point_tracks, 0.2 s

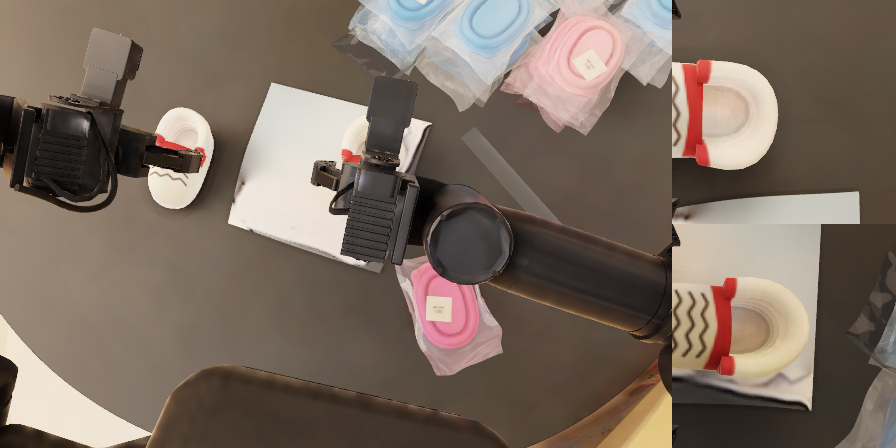R 50 -68 739, 7 -21 98, 98 20 -2, 103. L -254 -113 766, 10 -14 99, 95 30 -6, 103. Camera 824, 0 -19 -98
0: (371.2, 188.3, 0.621)
1: (329.1, 168.0, 0.740)
2: (413.4, 185.4, 0.737)
10: (123.3, 147.3, 0.648)
11: (203.4, 160.2, 0.762)
12: (126.2, 136.2, 0.770)

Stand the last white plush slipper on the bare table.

0: (370.3, 187.3, 0.627)
1: (330.5, 169.9, 0.748)
2: (413.7, 188.6, 0.742)
